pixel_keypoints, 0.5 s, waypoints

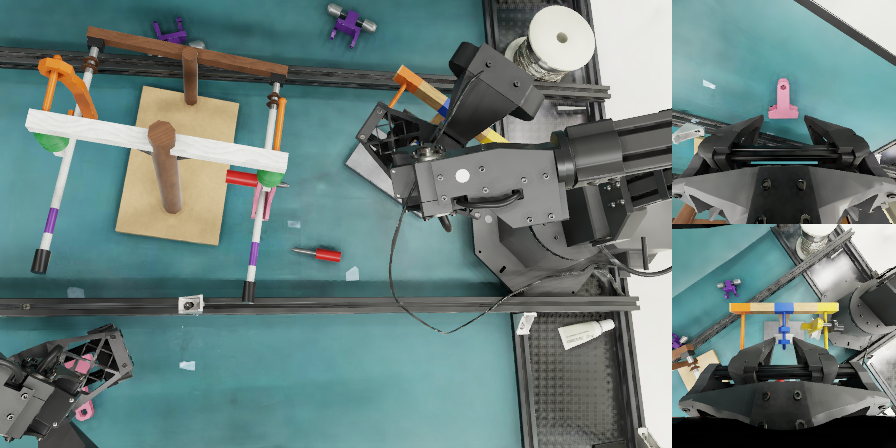R 102 -84 682, 11 -26 96, 83 56 6, 30. L -298 161 651, -26 14 96, -89 35 -29, 71. Camera 758, 22 -22 -95

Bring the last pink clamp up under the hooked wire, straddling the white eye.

R594432447569386457604418457 L209734527189743522274690523
